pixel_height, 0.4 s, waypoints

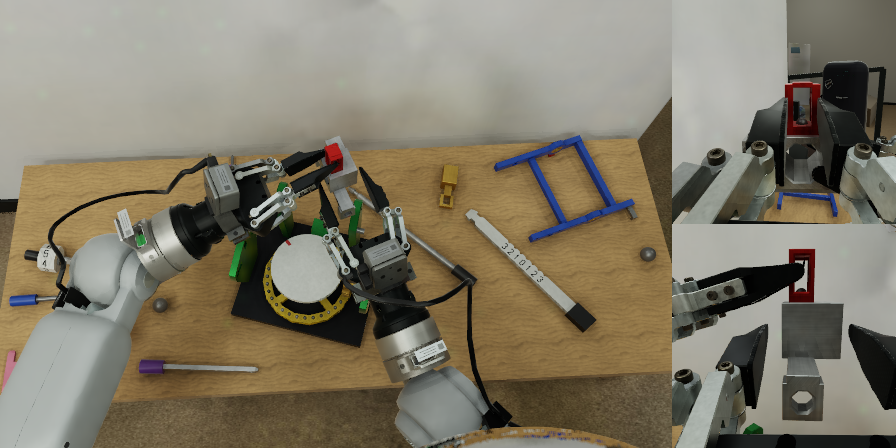R 8 705 372, -39 -23 89, 92 0 40, 56. L -12 669 382, 89 -28 37, 39 1 -92, 21. Camera 1214, 0 91 41, 100 0 0

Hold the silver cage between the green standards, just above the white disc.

R339174512500500500496 L326161545500500500479
